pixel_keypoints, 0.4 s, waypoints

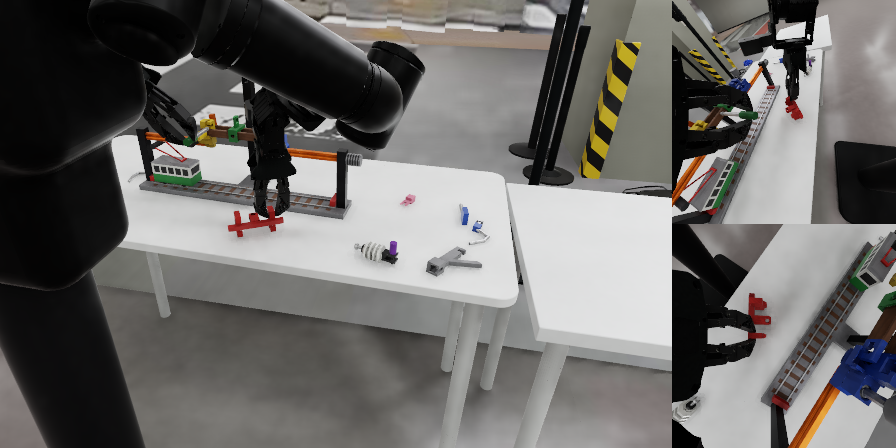R -141 -27 1039, -9 70 71, 95 -15 27, 12. L -319 -187 1016, 58 63 51, -81 38 45, 15. Camera 559, 1 -86 -50

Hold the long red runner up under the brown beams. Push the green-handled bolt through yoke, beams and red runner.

R435421500425487498444482501 L315302525355368517361362523
